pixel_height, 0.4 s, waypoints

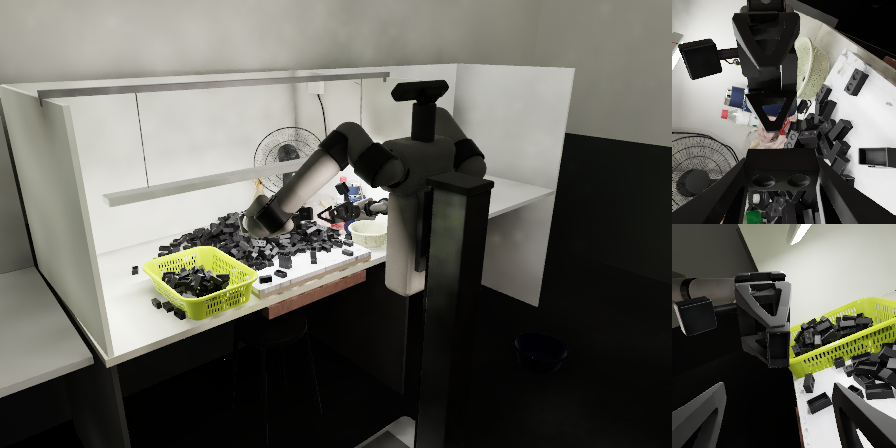R -36 572 1663, -80 -11 -59, -58 39 72, 68. L -102 564 1607, 65 26 72, 9 91 -41, 41. Camera 753, 0 34 94, 100 0 0

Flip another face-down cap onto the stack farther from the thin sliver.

R326214182500500500501 L309216192504500495495
